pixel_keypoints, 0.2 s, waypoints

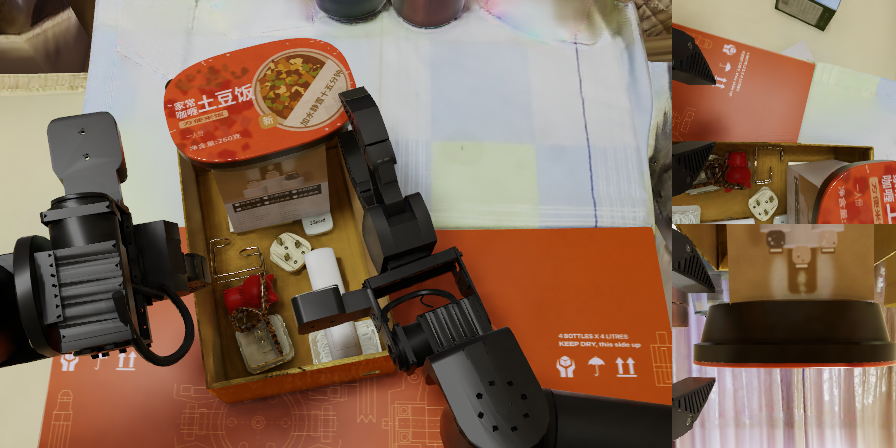R 14 -119 735, -32 -88 34, 1 -37 -93, 80. L -179 61 671, -15 19 97, 97 -17 18, 54. Camera 851, -3 -36 -93

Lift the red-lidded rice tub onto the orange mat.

R546468505508355502509284509 L301571500353584499280603501
